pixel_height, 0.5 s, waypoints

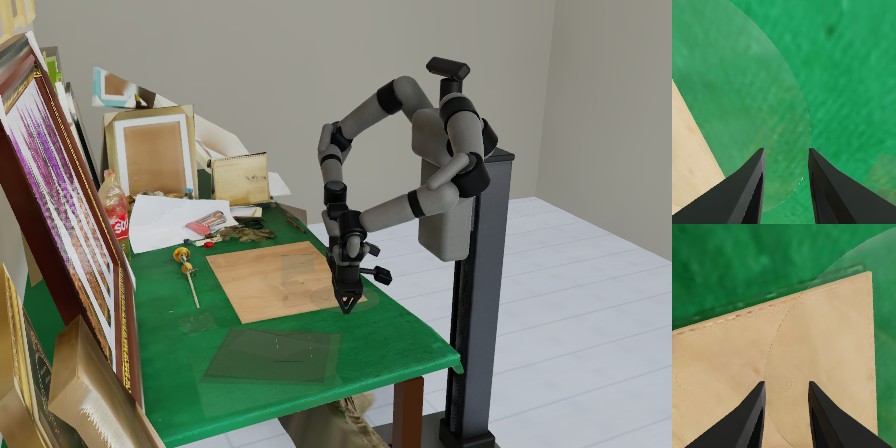R 12 787 1690, 2 99 -14, 12 -14 -98, 26. L 24 781 1534, -4 98 17, 13 18 -98, 27. Camera 821, 0 34 94, 100 0 0

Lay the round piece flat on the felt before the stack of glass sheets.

R362299047495478500499 L379324040504480500499
